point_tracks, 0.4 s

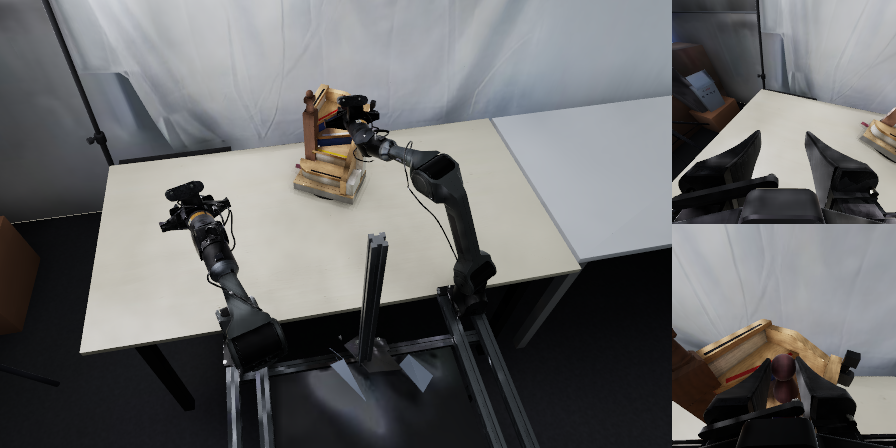R 29 -348 1427, -25 -60 76, 97 -19 16, 30. L -357 -48 1144, -44 -35 83, 88 -37 31, 53. Camera 1146, 0 -63 -78
0: (356.6, 127.1, 1.335)
1: (337.5, 111.1, 1.423)
2: (353.4, 108.6, 1.431)
10: (199.8, 221.1, 1.045)
11: (204.5, 199.0, 1.155)
12: (175.3, 209.7, 1.133)

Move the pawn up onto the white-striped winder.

0: (356.5, 127.7, 1.340)
1: (339.4, 111.7, 1.429)
2: (351.2, 109.7, 1.435)
10: (199.8, 221.1, 1.045)
11: (204.6, 199.0, 1.155)
12: (175.2, 209.8, 1.133)
